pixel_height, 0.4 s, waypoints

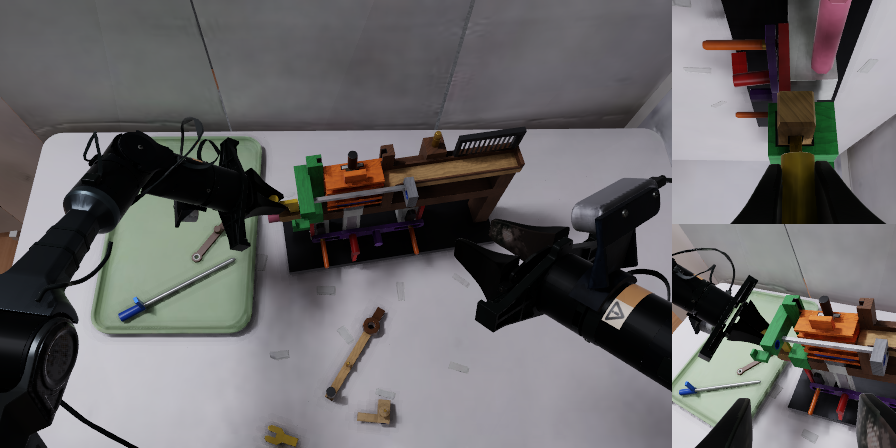R 143 478 198, -60 45 66, 80 31 51, 45. L -90 698 347, 70 71 12, -16 0 99, 14. Camera 864, 0 91 41, 100 0 0

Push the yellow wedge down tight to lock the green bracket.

R484241387501501501501 L278214138500500501494
